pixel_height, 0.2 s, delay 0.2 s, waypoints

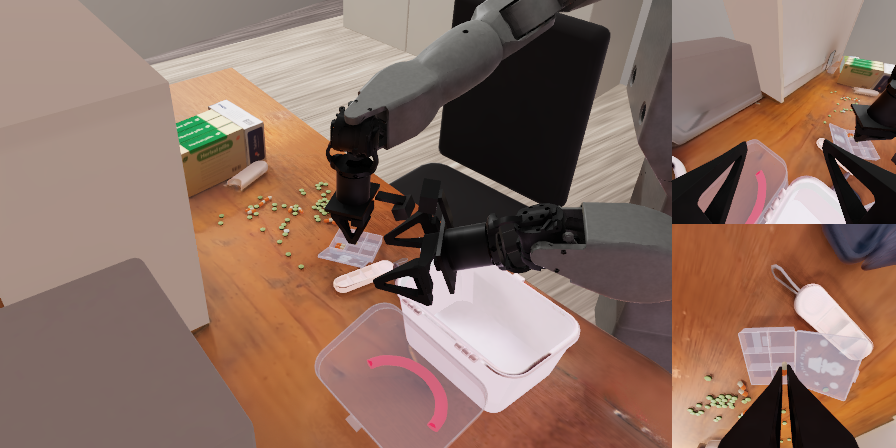R 28 740 907, 0 100 0, -35 0 -94, 5. L 72 603 688, -91 37 20, 22 1 97, 90. Camera 778, 0 62 79, 100 0 0

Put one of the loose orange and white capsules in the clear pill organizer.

R352238036500499500498 L388261175500500500499
